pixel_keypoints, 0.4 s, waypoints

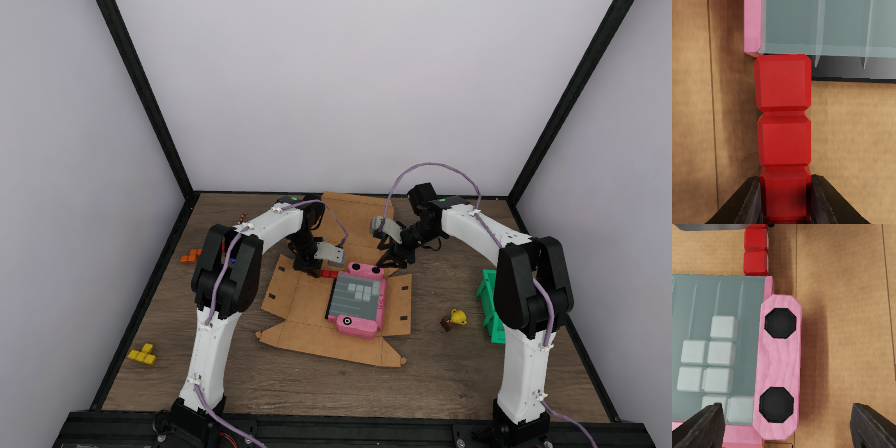R 121 84 876, -63 47 62, 15 -71 69, 56. L -54 133 925, 22 69 69, -14 72 -68, 20. Camera 804, 1 -68 -73

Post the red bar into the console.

R580517500544566497546529503 L474534505485582505486569500
